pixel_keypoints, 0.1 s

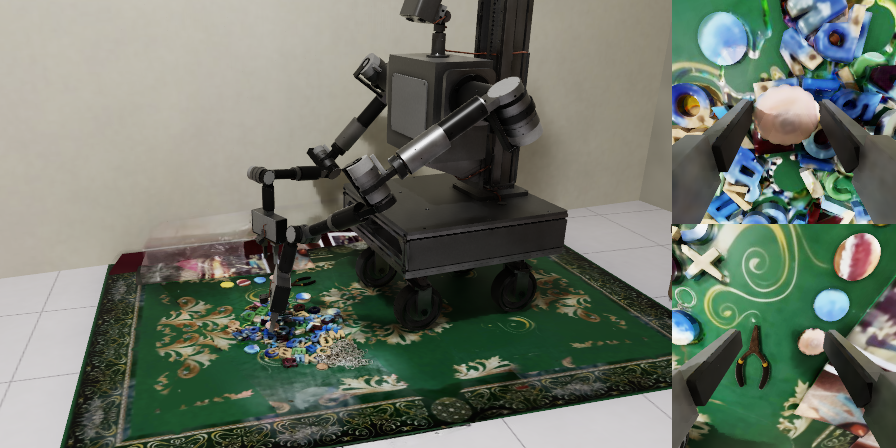R -230 118 2102, 0 94 34, -64 -27 72, 55. L -191 297 1785, -24 92 32, -9 -34 93, 42. Camera 945, 0 -94 -34

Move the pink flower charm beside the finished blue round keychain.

R435503502441555503431546500 L456584525451629526447641532
